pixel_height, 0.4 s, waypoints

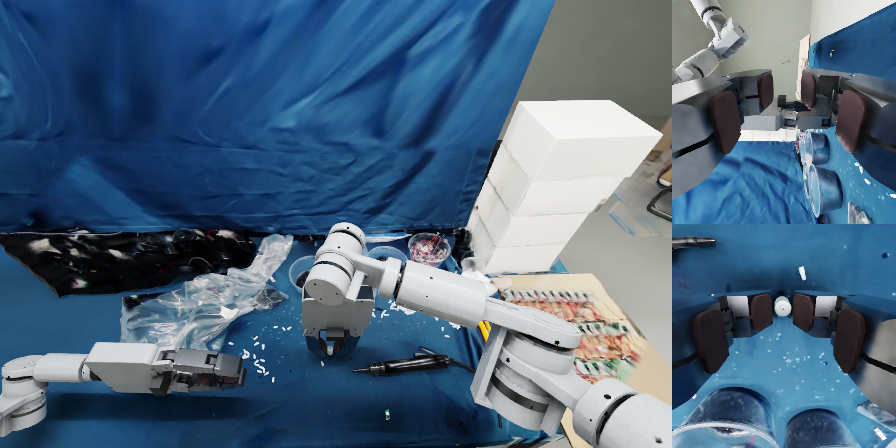R 4 853 385, -6 100 0, -100 -6 0, 23. L -186 700 267, 100 1 -1, -1 100 0, 40. Base. Camera 864, 2 70 72, 100 -2 0

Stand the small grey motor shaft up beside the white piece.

R330351009500500500499 L240372164500500500499 B500500500
